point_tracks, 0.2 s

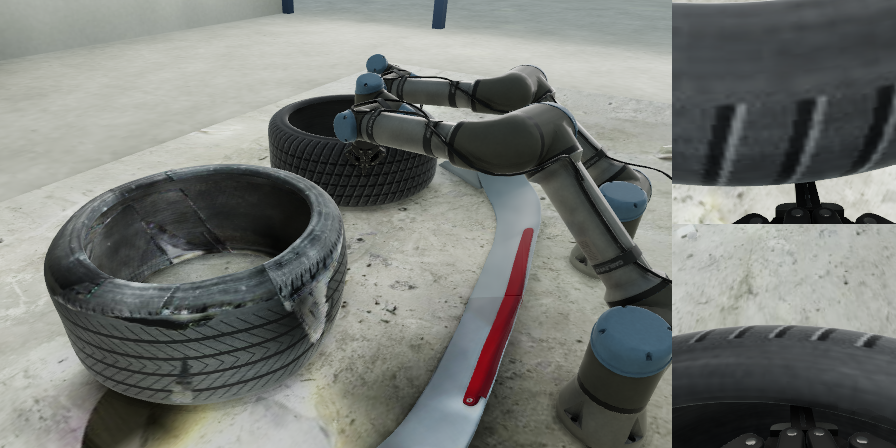R 233 -458 1901, 33 27 91, 83 39 -41, 0. L 90 -171 1501, 1 65 76, 100 1 -3, 0. Camera 788, 0 -86 -51
0: (387.5, 93.8, 1.792)
1: (392.2, 108.5, 1.905)
2: (396.6, 110.0, 1.897)
10: (365.8, 139.9, 1.410)
11: (367.7, 169.8, 1.500)
12: (361.2, 169.8, 1.501)

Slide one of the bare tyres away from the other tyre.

0: (388.3, 91.0, 1.794)
1: (392.9, 105.4, 1.908)
2: (397.3, 106.9, 1.900)
10: (368.2, 139.2, 1.415)
11: (370.0, 168.9, 1.506)
12: (363.7, 168.8, 1.507)
